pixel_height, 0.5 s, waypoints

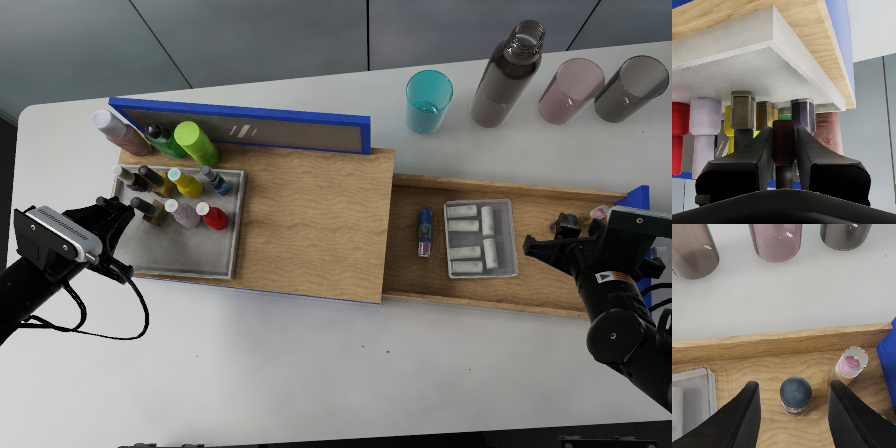R 286 678 144, 12 70 70, 98 2 -19, 37. L -342 620 162, 43 52 74, -87 -1 50, 18. Camera 780, -7 97 22, 100 7 0

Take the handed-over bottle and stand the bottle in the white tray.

R571221067497503498501 L128214135499501501495
